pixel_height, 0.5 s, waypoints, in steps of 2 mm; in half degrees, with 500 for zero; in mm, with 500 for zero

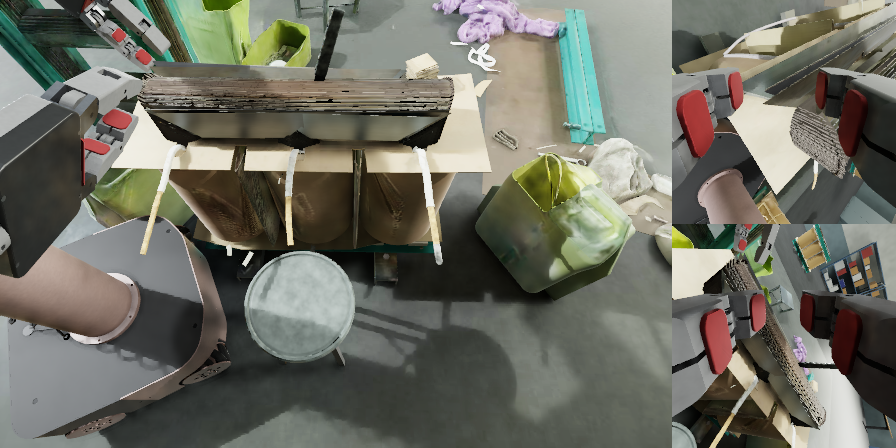R -303 347 371, 1 35 94, 49 -82 30, 40. L -441 544 717, 59 77 -23, 72 -63 -29, 81. Camera 1174, -3 89 45, 100 3 0

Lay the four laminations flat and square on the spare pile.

R126101412499500499501 L157054315505503493456
